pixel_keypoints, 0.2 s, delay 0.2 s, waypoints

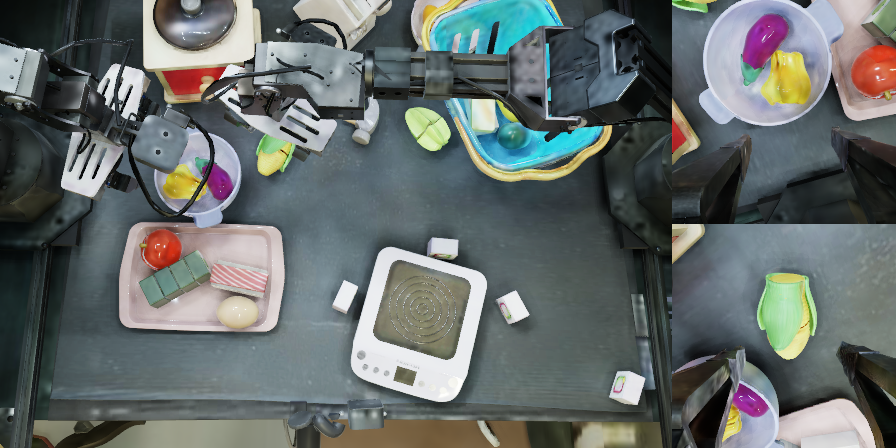R -83 -117 824, -5 15 99, 87 50 -3, 61. L -240 -83 758, 22 24 95, -32 93 -16, 55. Camera 848, 1 -25 -97

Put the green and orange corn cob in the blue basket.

R446330527421354521470396524 L254346499300441500322365499
